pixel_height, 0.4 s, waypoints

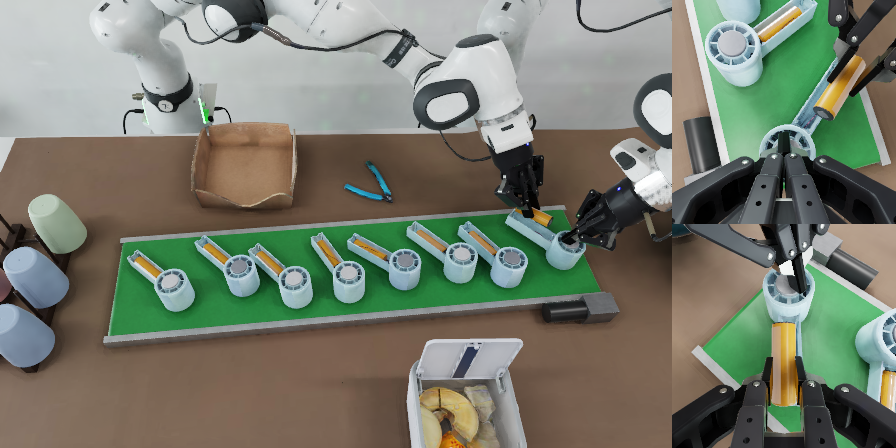R 398 786 623, 44 80 -40, -69 2 -72, 21. L 455 783 551, -39 92 6, 16 0 99, 0. Camera 880, 2 80 59, 100 -2 0

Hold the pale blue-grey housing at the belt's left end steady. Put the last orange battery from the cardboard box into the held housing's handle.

R537211105497499500479 L568240089500499497499
